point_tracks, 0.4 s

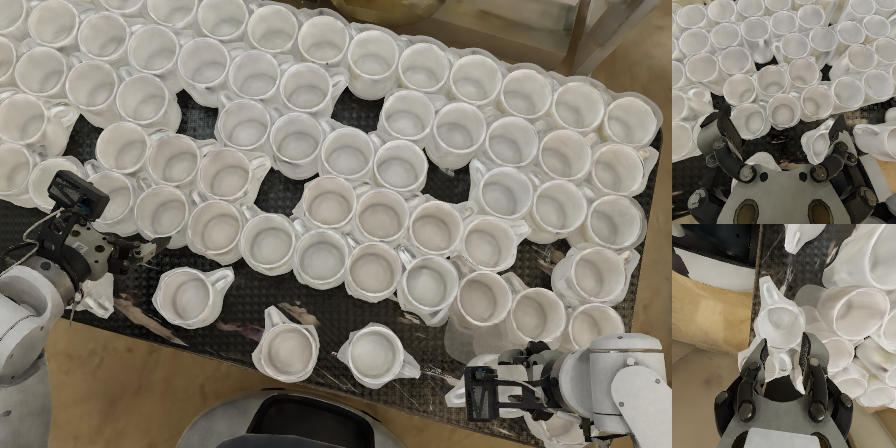R 254 221 976, -27 20 94, -2 -98 20, 45. L -289 -14 966, 43 -57 70, 86 50 -13, 121. Camera 1144, 0 -19 -98
0: (563.3, 381.0, 0.863)
1: (515.7, 402.9, 0.970)
2: (512.5, 356.4, 0.983)
10: (71.1, 265.5, 0.882)
11: (172.4, 238.8, 0.957)
12: (90.7, 189.2, 0.975)

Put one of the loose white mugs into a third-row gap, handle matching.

0: (556.6, 395.3, 0.868)
1: (521.4, 417.2, 0.976)
2: (509.7, 372.3, 0.988)
